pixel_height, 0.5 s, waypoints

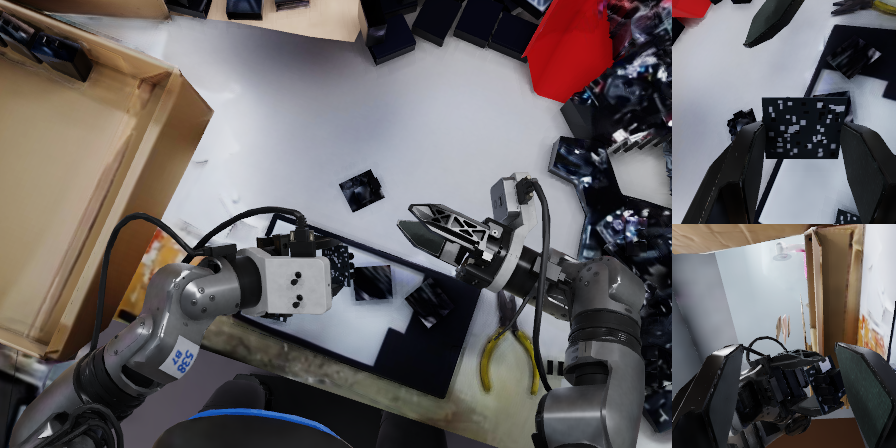R 77 756 143, -90 -8 43, -13 99 -9, 52. L -4 780 101, 76 61 22, 5 29 -96, 40. Camera 888, 0 98 18, 100 0 0

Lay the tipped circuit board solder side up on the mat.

R414220131500500500501 L327296069495523548493
